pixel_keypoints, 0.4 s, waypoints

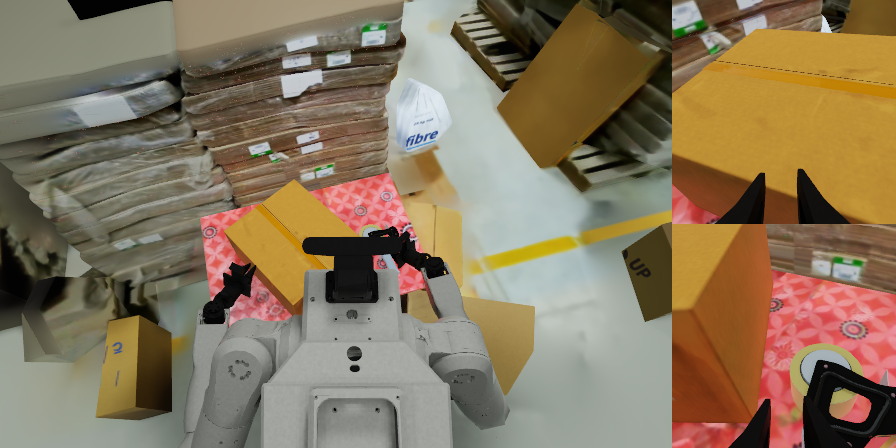R 201 81 1403, -68 -36 64, 70 -57 42, 20. L -294 151 1269, 39 -60 70, 90 40 -16, 19. Camera 1452, -2 -50 -86

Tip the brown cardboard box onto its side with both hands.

R572532532542526521544520516 L393622517419587509414583508
